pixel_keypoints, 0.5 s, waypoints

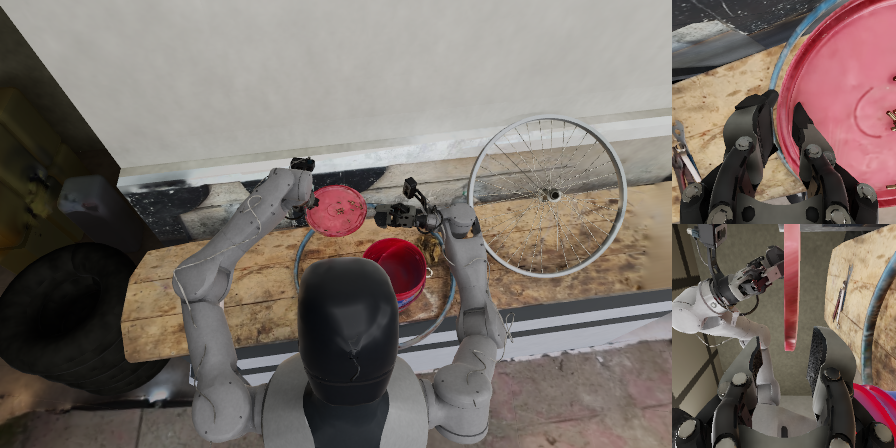R 127 -34 1162, -99 -12 11, 3 55 84, 41. L -89 -60 1184, 10 16 98, 98 13 -12, 11. Camera 1199, -3 -55 -83

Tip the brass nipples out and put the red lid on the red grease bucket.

R580491500542476504540491497 L465457498475471499468470498
